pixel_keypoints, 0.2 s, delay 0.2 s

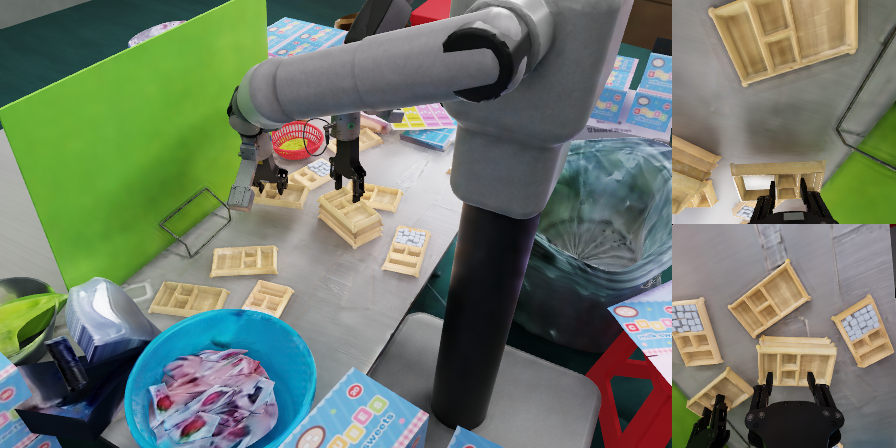R 24 -73 1272, 0 77 63, 61 50 -61, 51. L -145 -79 1343, 8 51 86, -98 -13 16, 35. Camera 849, -1 -77 -64

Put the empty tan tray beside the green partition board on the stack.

R519359516505421515532442517 L433373471437422473455430469
